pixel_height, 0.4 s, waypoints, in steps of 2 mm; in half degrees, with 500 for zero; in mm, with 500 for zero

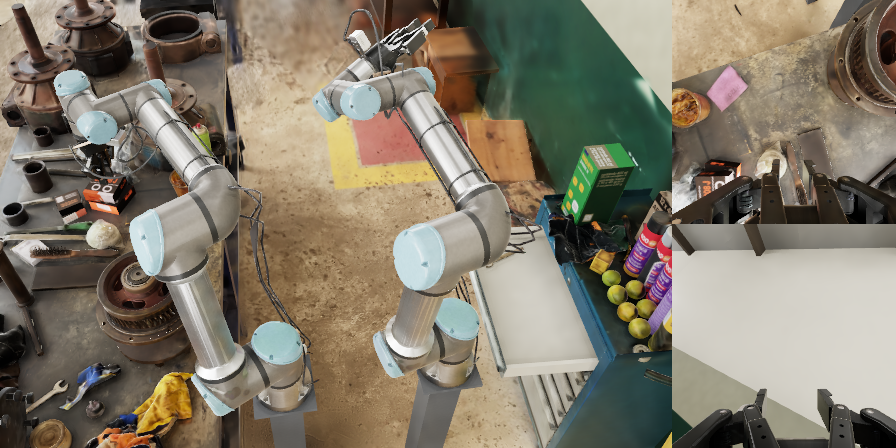R 207 735 1322, 75 -37 54, 38 -43 -82, 56. L -622 1120 1212, -3 100 4, -20 3 -98, 28. Camera 2138, 0 73 68, 100 0 0

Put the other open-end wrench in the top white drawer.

R423025702 L073224467499470499499
